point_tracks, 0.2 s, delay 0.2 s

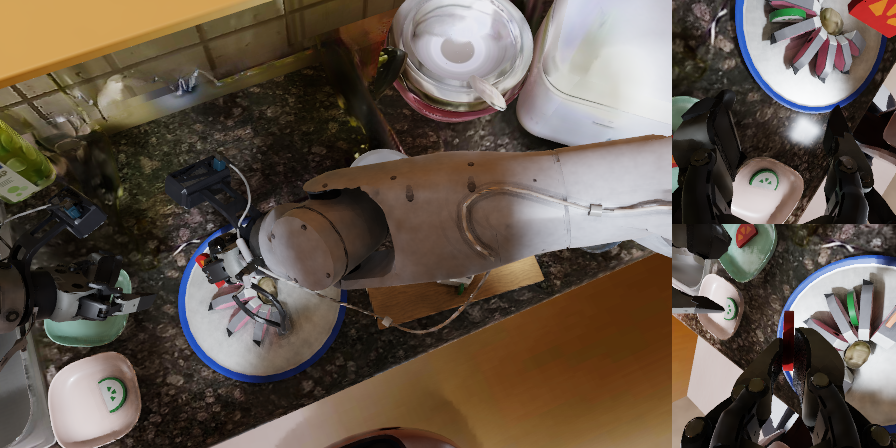R -159 51 658, -65 18 74, 61 -45 65, 8. L -271 84 672, 53 2 85, 78 38 -50, 62. Camera 812, 0 -33 -94
0: (264.6, 250.3, 0.570)
1: (205.7, 268.4, 0.650)
2: (222.1, 257.8, 0.667)
10: (38.1, 296.0, 0.570)
11: (149.7, 301.4, 0.651)
12: (114.1, 274.2, 0.692)

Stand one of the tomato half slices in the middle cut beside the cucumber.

0: (254.1, 252.0, 0.583)
1: (206.9, 273.6, 0.670)
2: (216.8, 263.4, 0.682)
10: (35.9, 296.8, 0.585)
11: (142.1, 294.5, 0.676)
12: (99.0, 284.8, 0.711)
